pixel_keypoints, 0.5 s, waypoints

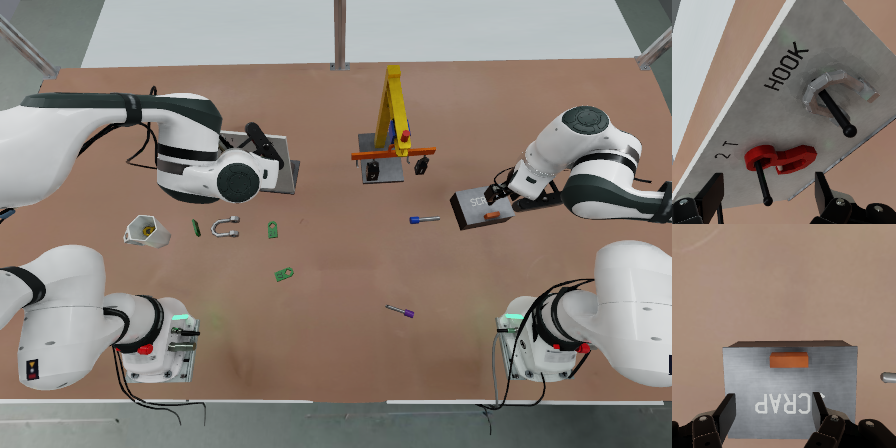R 479 -71 892, 4 35 94, -98 18 -3, 68. L -273 -179 841, -30 -30 91, 52 74 42, 77. Camera 935, -1 -36 -93

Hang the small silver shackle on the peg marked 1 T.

R686434500679459500647468500 L406417499411431499412374501
